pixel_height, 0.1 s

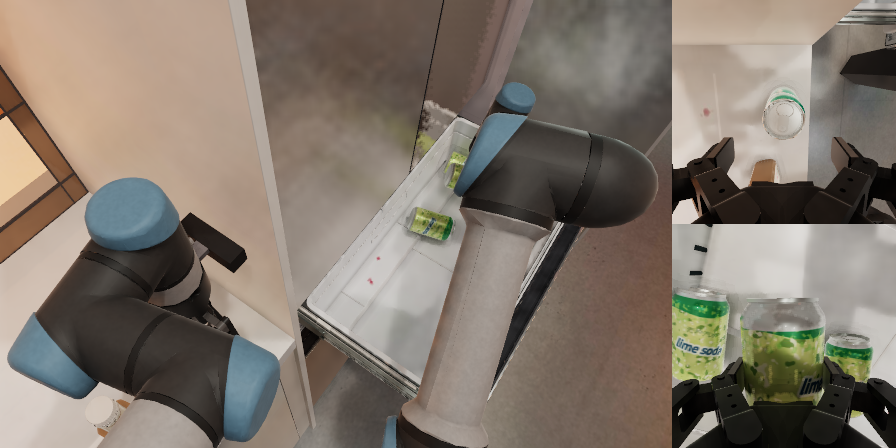R 336 1010 784, -13 99 2, -24 -1 -97, 63. L -190 671 261, 0 100 0, 81 0 -59, 85. Camera 1152, 0 84 54, 100 0 0

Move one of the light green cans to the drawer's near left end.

R470178153500500500477 L202326480500500500501
